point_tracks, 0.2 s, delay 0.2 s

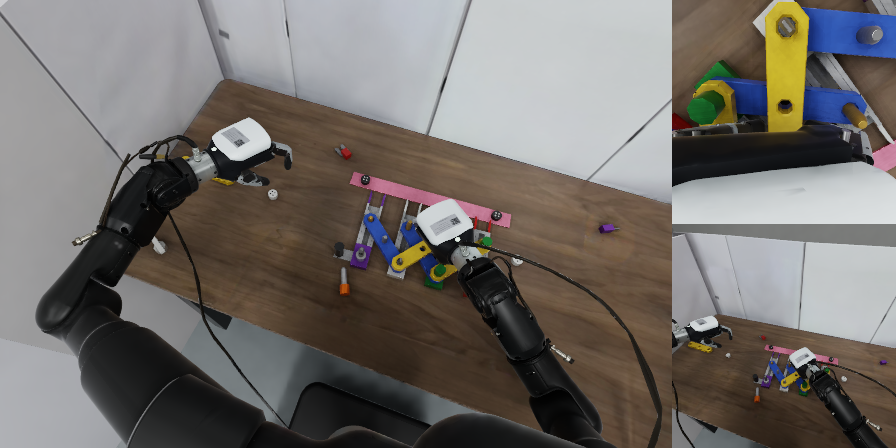R 203 44 837, 0 44 90, -52 -77 37, 36, tips -47 131 169, -44 182 167, -39 122 101, -55 121 97, -76 122 92. L -124 -103 803, 36 40 84, 80 -60 -6, 41, tips 30 127 177, 28 184 175, 27 120 107, 46 120 106, 67 124 106. Camera 807, 0 -44 -90
0: (445.4, 219.3, 0.729)
1: (439.4, 255.1, 0.826)
2: (423.1, 234.3, 0.847)
3: (-0.047, 0.131, 0.169)
4: (-0.044, 0.182, 0.167)
5: (-0.039, 0.122, 0.101)
6: (-0.055, 0.121, 0.097)
7: (-0.076, 0.122, 0.092)
10: (242.7, 139.6, 0.702)
11: (287.3, 164.7, 0.802)
12: (263.9, 182.7, 0.805)
13: (0.030, 0.127, 0.177)
14: (0.028, 0.184, 0.175)
15: (0.027, 0.120, 0.107)
16: (0.046, 0.120, 0.106)
17: (0.067, 0.124, 0.106)

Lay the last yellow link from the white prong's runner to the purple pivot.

0: (448.3, 216.6, 0.718)
1: (442.6, 254.5, 0.815)
2: (423.7, 230.2, 0.838)
10: (234.7, 137.7, 0.704)
11: (277.0, 159.6, 0.812)
12: (251.8, 180.7, 0.810)
13: (0.030, 0.128, 0.177)
